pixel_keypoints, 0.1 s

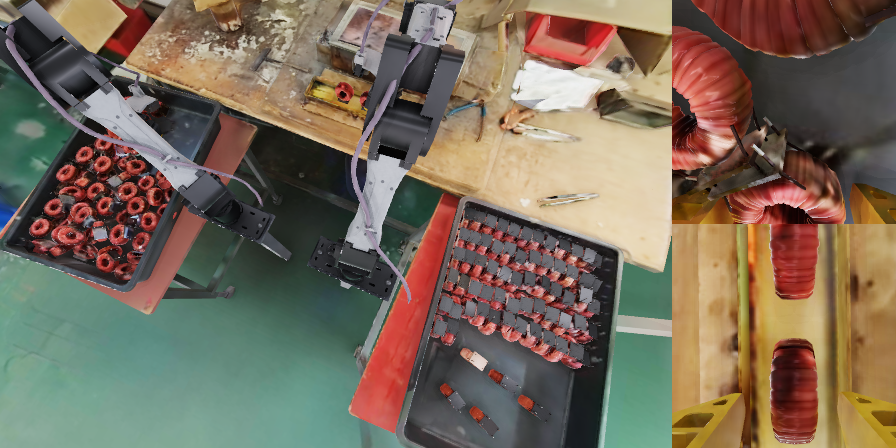R 96 -318 689, -41 10 91, 38 -88 27, 46. L -580 -266 820, -8 28 96, 95 31 -1, 55. Camera 654, -1 -26 -96

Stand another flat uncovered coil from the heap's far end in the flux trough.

R578249429541311444550284440 L285328501321374501301364501
